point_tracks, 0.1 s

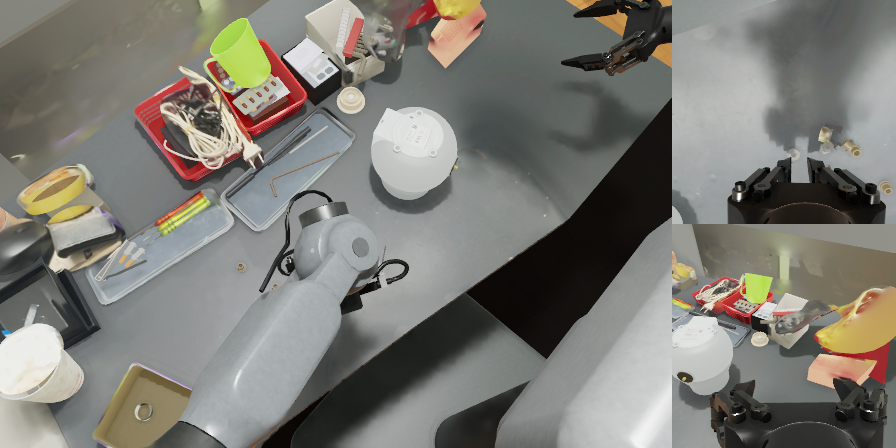R 352 -277 920, -76 -5 65, 33 -89 32, 89. L -35 71 988, -10 15 98, -94 31 -14, 20. Camera 973, 0 -37 -93
0: (660.0, 25.9, 0.843)
1: (563.8, 68.1, 0.903)
2: (578.9, 10.1, 0.938)
10: (319.8, 261.7, 0.870)
11: (302.7, 272.5, 0.985)
12: (326.2, 264.5, 0.990)

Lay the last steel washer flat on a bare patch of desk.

10: (320.4, 255.9, 0.879)
11: (306.0, 271.1, 0.994)
12: (330.1, 263.7, 0.998)
